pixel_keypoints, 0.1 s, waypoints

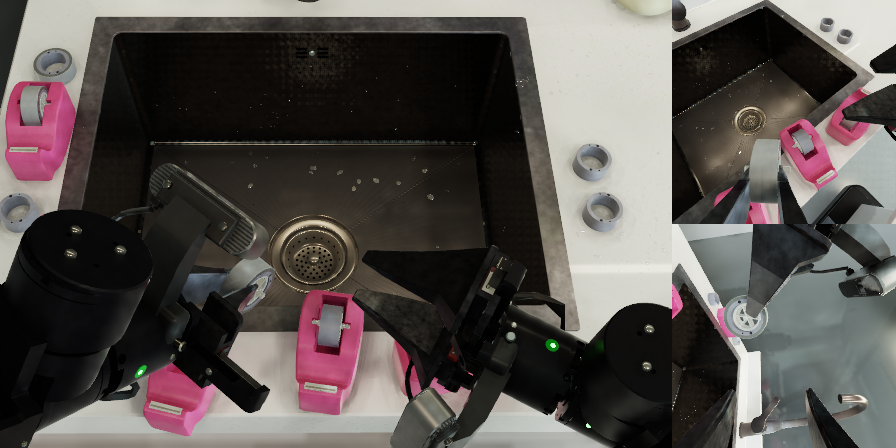R 32 41 577, -88 -44 19, 12 -57 -81, 51. L -74 47 579, 50 -19 85, 76 56 -32, 18. Camera 686, 1 -51 -86

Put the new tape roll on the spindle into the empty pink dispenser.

R698706503537625500551553507 L275676536363641564336626549
